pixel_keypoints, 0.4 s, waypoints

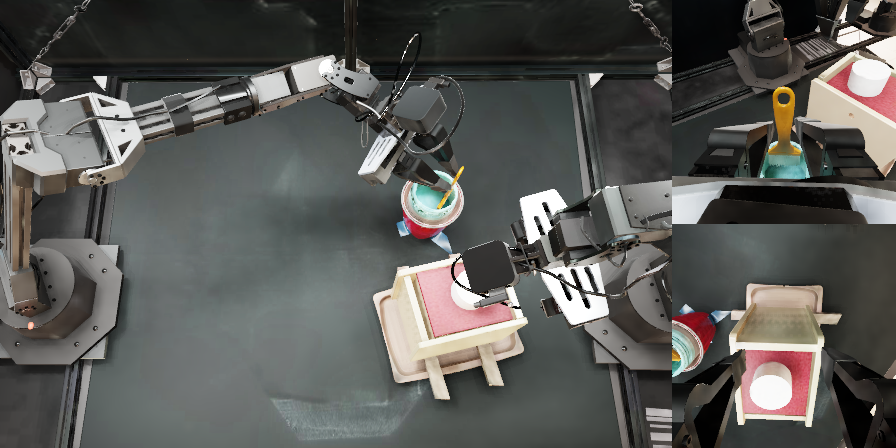R 248 65 742, -2 34 94, 26 91 -32, 59. L 153 -65 822, 78 56 27, -50 83 -26, 19. Camera 959, -2 -33 -94

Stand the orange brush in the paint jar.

R736536500686533501712627499 L545355509607443512614426507
